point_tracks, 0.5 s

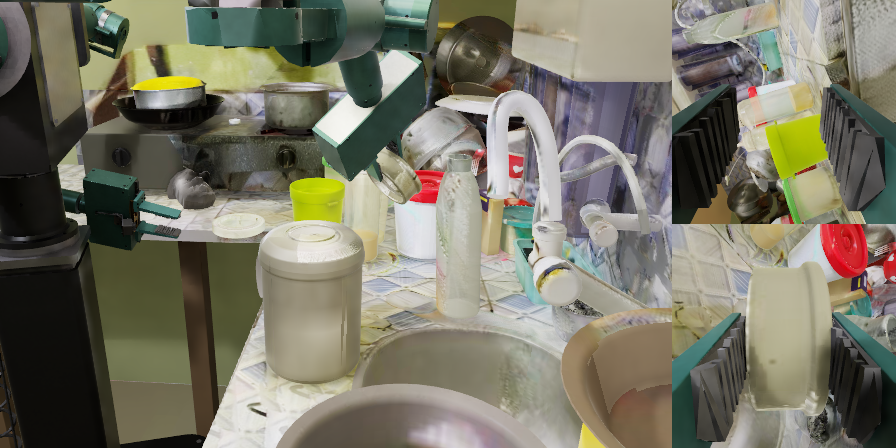R 70 -90 839, 20 39 90, 69 -71 15, 35. L -318 -1 1135, 98 21 -1, -17 79 59, 39. Camera 503, 0 -94 -35
0: (372.5, 115.7, 0.731)
1: (371.6, 175.1, 0.835)
2: (397.2, 148.9, 0.843)
10: (112.9, 210.5, 1.136)
11: (172.8, 235.2, 1.152)
12: (172.9, 211.4, 1.117)

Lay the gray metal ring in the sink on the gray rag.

0: (441.8, 269.4, 0.761)
1: (460.5, 332.8, 0.827)
2: (467.1, 304.4, 0.854)
10: (112.8, 210.5, 1.135)
11: (172.8, 234.9, 1.152)
12: (172.8, 211.5, 1.118)
